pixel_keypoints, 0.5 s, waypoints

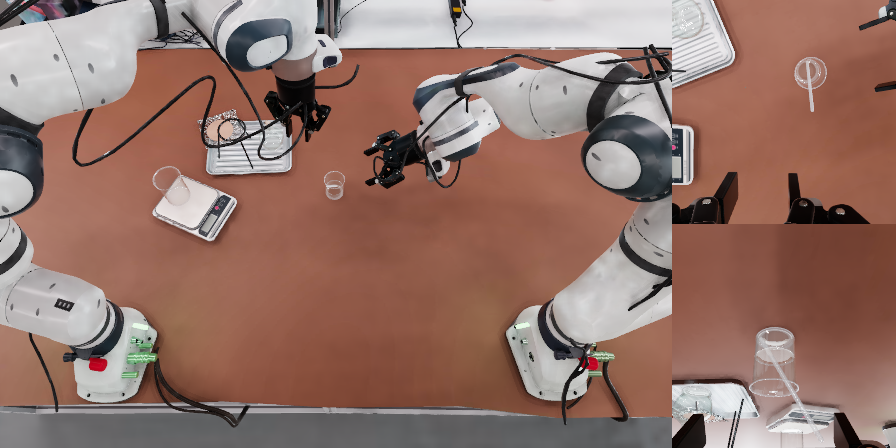R 81 -148 1151, -77 29 57, 2 90 -43, 89. L -82 -202 948, -3 50 87, 95 29 -14, 41. Camera 1105, 0 -43 -90

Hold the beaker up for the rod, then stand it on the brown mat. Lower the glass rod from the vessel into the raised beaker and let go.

done
